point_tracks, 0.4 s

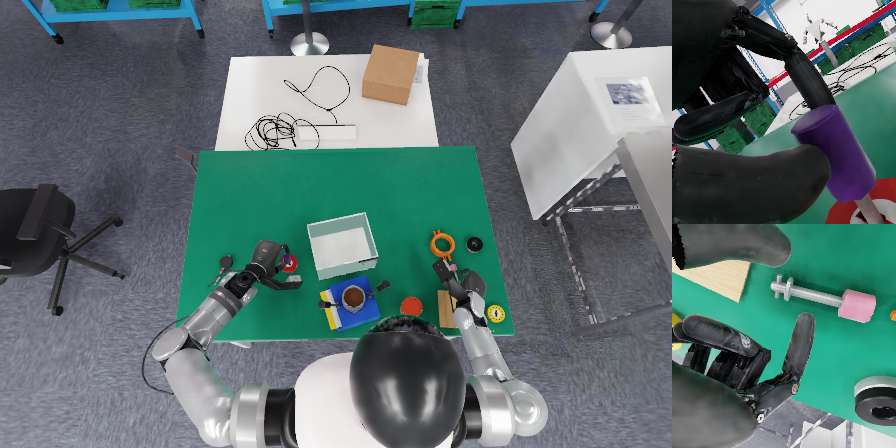R 431 196 1269, -19 10 98, 76 -62 21, 36, tips 35 131 112, 45 141 146, 30 99 79, 7 105 80, -18 110 73. L -173 120 1221, 8 13 99, -21 97 -11, 21, tips 74 -130 89, 90 -129 135, 48 -91 76, 27 -99 79, 11 -103 74. Camera 1287, -2 -42 -91
0: (474.4, 280.1, 1.152)
1: (450.1, 283.4, 1.264)
2: (460.7, 273.3, 1.275)
3: (0.035, 0.131, 0.112)
4: (0.045, 0.141, 0.146)
5: (0.030, 0.099, 0.079)
6: (0.007, 0.105, 0.080)
7: (-0.018, 0.110, 0.073)
10: (277.5, 257.2, 1.102)
11: (284.7, 264.4, 1.218)
12: (287.4, 252.9, 1.223)
13: (0.074, -0.130, 0.089)
14: (0.090, -0.129, 0.135)
15: (0.048, -0.091, 0.076)
16: (0.027, -0.099, 0.079)
17: (0.011, -0.103, 0.074)

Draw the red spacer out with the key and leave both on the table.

0: (479.1, 276.7, 1.164)
1: (454.0, 278.9, 1.275)
2: (465.3, 271.2, 1.287)
10: (278.8, 262.3, 1.149)
11: (286.6, 265.6, 1.267)
12: (287.7, 260.1, 1.269)
14: (0.090, -0.128, 0.135)
